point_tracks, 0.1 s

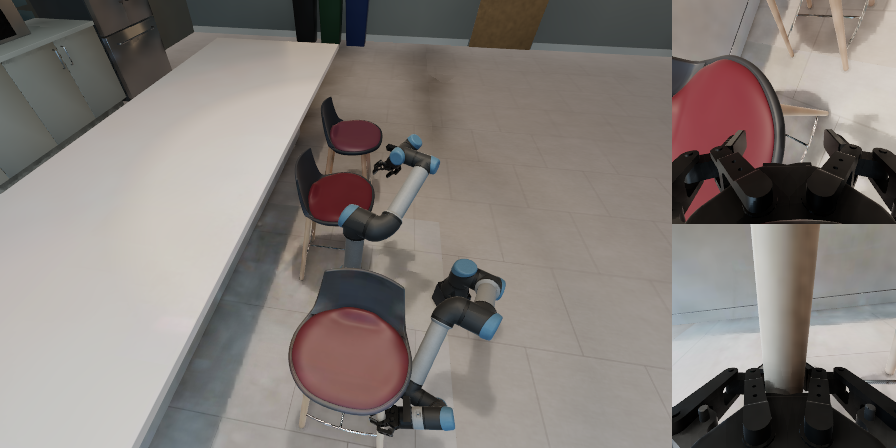R 144 754 1268, -95 14 28, 14 -62 77, 15. L 245 -272 1775, -48 44 76, 87 14 47, 85. Camera 1746, 0 -70 -71
0: (403.6, 417.5, 1.235)
1: (372.5, 421.6, 1.255)
2: (372.9, 412.0, 1.282)
10: (394.0, 161.6, 1.684)
11: (388.3, 176.4, 1.800)
12: (372.8, 172.4, 1.751)

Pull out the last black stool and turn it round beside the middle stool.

0: (410.2, 419.7, 1.222)
1: (378.8, 424.9, 1.238)
2: (378.8, 415.2, 1.266)
10: (394.0, 161.7, 1.684)
11: (388.2, 176.4, 1.800)
12: (372.8, 172.4, 1.751)
